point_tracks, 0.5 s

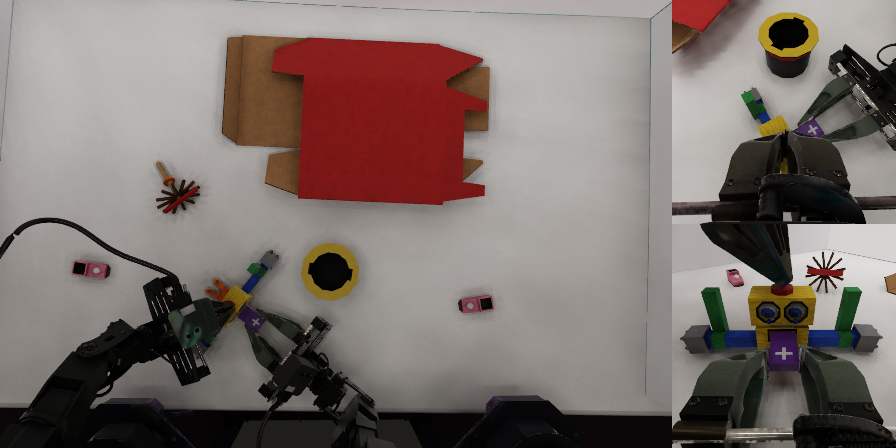R -125 164 813, -76 -59 28, 62 -78 6, 23. L -168 131 757, 58 -18 80, 37 93 -6, 0. Camera 854, 1 -7 -100
0: (314.3, 373.2, 0.780)
1: (251.1, 334.5, 0.812)
2: (267.8, 313.7, 0.814)
10: (157.6, 338.2, 0.661)
11: (227.9, 315.8, 0.756)
12: (223.2, 303.5, 0.757)

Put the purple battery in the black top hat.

0: (323.7, 382.2, 0.777)
1: (264.6, 337.7, 0.812)
2: (272.3, 328.0, 0.813)
10: (157.5, 338.3, 0.661)
11: (227.8, 315.9, 0.756)
12: (223.0, 303.6, 0.757)
